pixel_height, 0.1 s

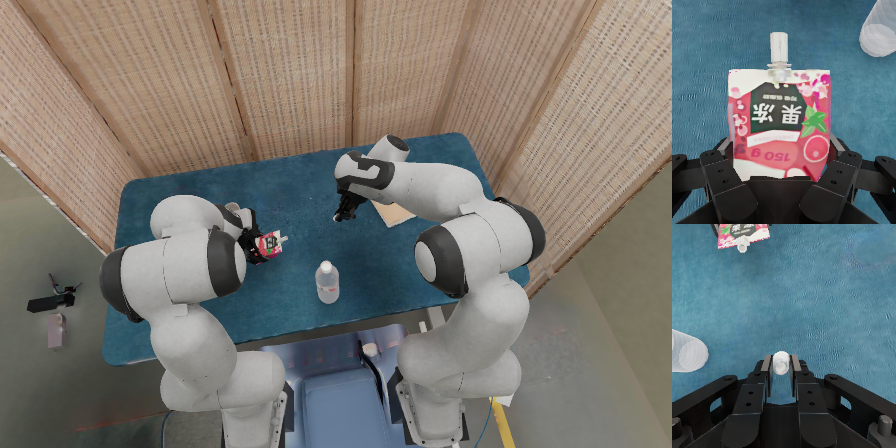R -1 1057 650, -46 88 -12, -1 12 99, 16. L -248 1136 572, 49 87 7, 17 -2 -98, 72. Camera 1235, -1 86 50, 100 1 0

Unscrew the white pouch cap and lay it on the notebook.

R351211155504501490484 L260253088498501520460
